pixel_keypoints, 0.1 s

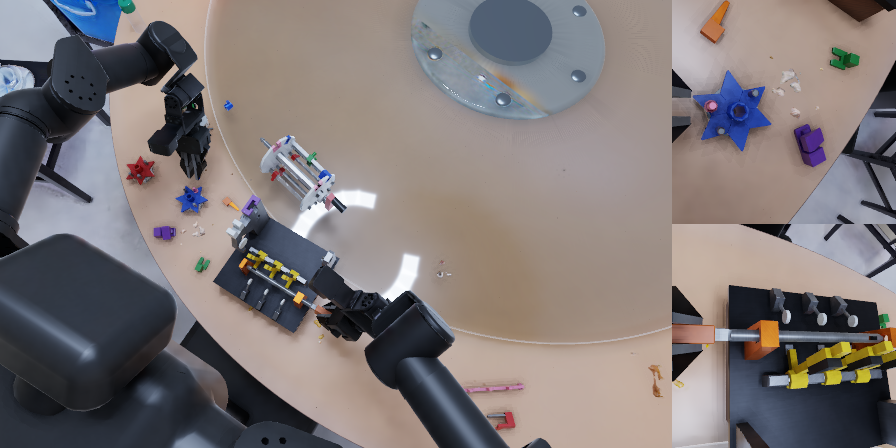R -20 194 880, -50 17 85, 50 -74 45, 14. L -355 -131 1034, -11 72 68, -97 -22 8, 14. Camera 1010, 0 -30 -95

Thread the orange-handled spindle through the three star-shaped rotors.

R527631507491642502496631497 L353360500354421500365425500
